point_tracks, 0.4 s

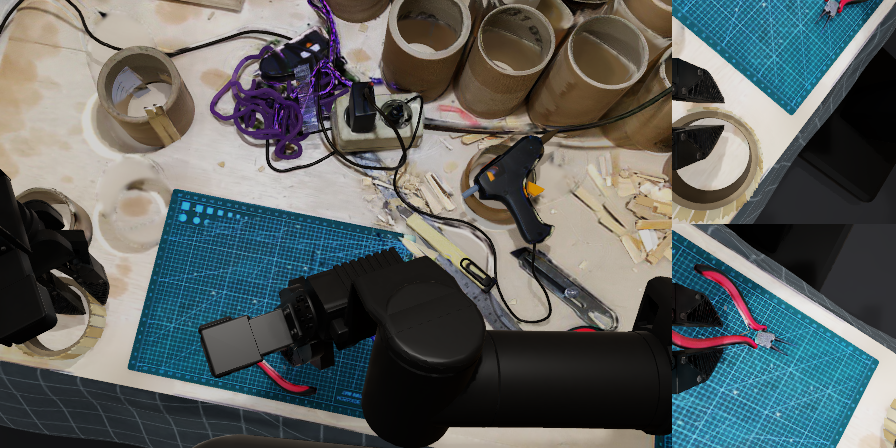R -56 126 821, -29 30 91, -34 -92 20, 20. L -285 84 813, 17 49 86, -89 46 -9, 22. Camera 851, 0 -21 -98
0: (314.1, 313.7, 0.712)
1: (293.3, 349.8, 0.817)
2: (281.7, 316.6, 0.825)
10: (30.9, 249.4, 0.710)
11: (70.0, 305.7, 0.811)
12: (103.8, 288.5, 0.814)

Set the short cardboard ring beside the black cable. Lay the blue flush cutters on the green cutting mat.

0: (313.6, 312.7, 0.711)
1: (292.8, 351.0, 0.815)
2: (279.7, 313.5, 0.824)
10: (30.4, 248.7, 0.709)
11: (67.0, 307.0, 0.809)
12: (105.3, 287.6, 0.814)
